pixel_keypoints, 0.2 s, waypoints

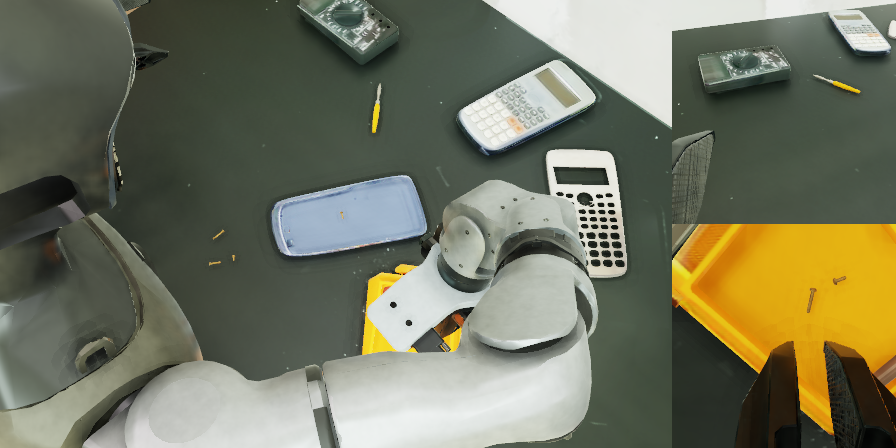R 97 100 701, -14 57 81, -60 -70 39, 11. L -191 -203 734, 91 -14 40, 35 78 -52, 82. Camera 695, 0 -48 -88

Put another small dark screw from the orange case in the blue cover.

R633568504605683503585638507 L187208500324252499303157500
